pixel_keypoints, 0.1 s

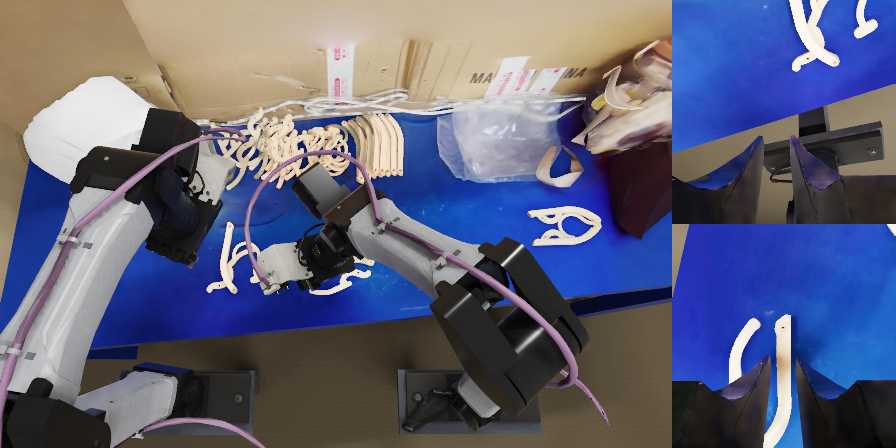R -29 83 801, -45 49 74, -47 -84 27, 19. L -225 47 693, -3 25 97, 93 37 -7, 19. Camera 811, 0 -28 -96

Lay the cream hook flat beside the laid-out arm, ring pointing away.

R515504437483570445471535444 L323521500362553500340541500
